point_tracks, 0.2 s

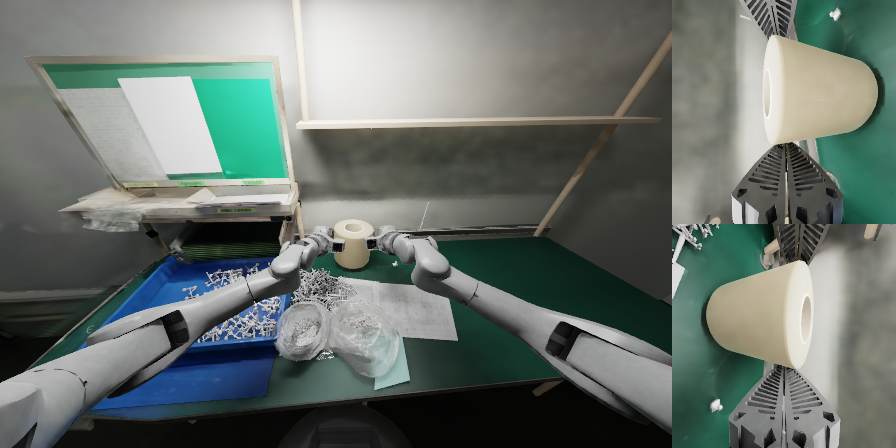R 171 50 825, -11 -6 99, -8 -99 -7, 0. L -16 40 841, 26 -15 95, -10 98 18, 0. Base. Camera 652, -1 -84 -54
0: (385.2, 239.2, 0.706)
1: (375.2, 237.6, 0.826)
2: (374.9, 233.1, 0.825)
10: (323.8, 238.8, 0.726)
11: (332.2, 235.1, 0.843)
12: (332.6, 230.7, 0.839)
base: (0.000, 0.000, 0.000)

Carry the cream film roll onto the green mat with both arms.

0: (382.8, 239.0, 0.706)
1: (373.2, 237.6, 0.826)
2: (372.9, 233.1, 0.824)
10: (322.0, 239.3, 0.724)
11: (330.5, 235.4, 0.840)
12: (331.0, 231.1, 0.837)
